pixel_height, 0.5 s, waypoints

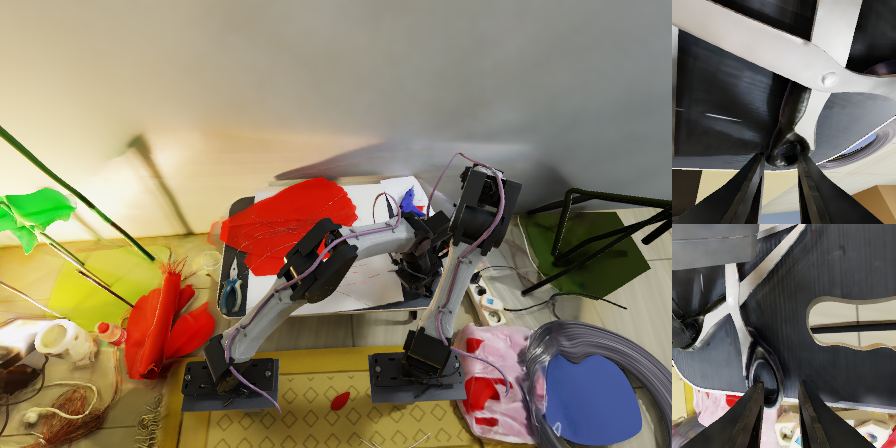R 266 878 490, -38 86 -34, 2 37 93, 22. L 217 882 388, 32 92 -23, 84 -16 53, 21. Camera 902, -1 83 56, 100 2 0

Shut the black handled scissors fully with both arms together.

R436257011498501501499 L422291010498499502500
